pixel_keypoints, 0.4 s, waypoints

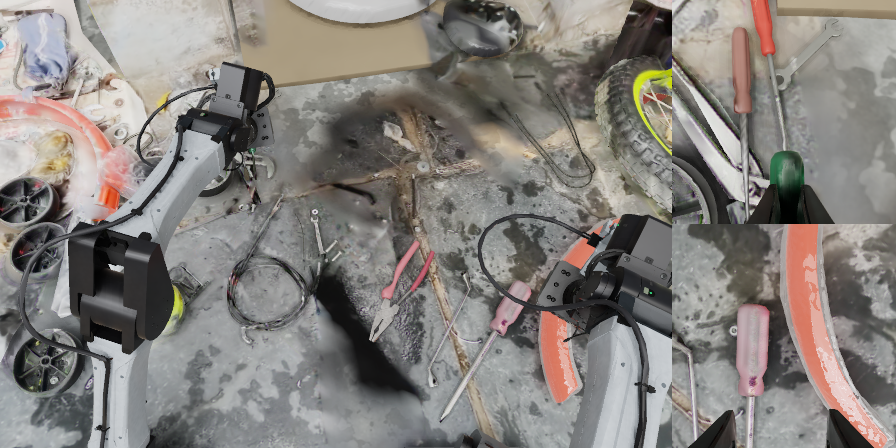R 335 109 702, 18 12 98, 84 49 -21, 42. L -163 -179 898, -4 -24 97, 99 -17 0, 11. Camera 859, 0 -40 -91

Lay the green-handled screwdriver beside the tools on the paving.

R757616500708594501750629499 L405366494420359495409362495
